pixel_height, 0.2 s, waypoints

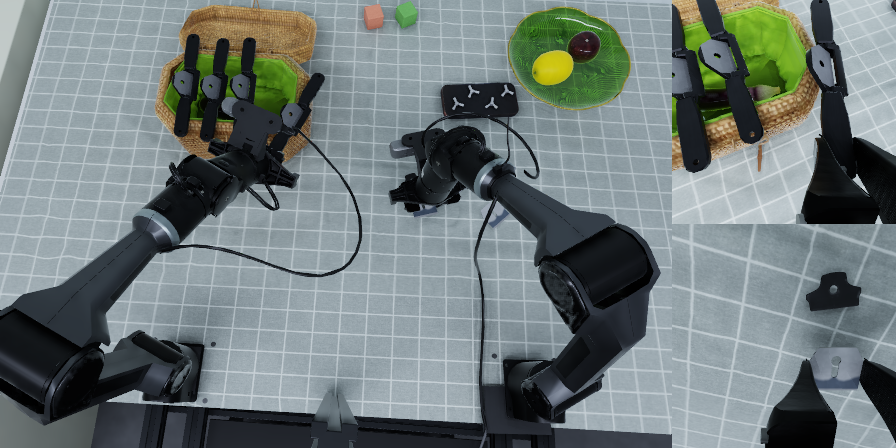R 164 833 303, 0 100 1, 98 0 21, 44. L -106 729 350, 25 79 56, 91 1 -42, 24. Camera 878, 0 95 30, 100 0 0

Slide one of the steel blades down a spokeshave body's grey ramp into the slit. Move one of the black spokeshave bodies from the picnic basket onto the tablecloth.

R423203044500500501494 L278169141503518498476
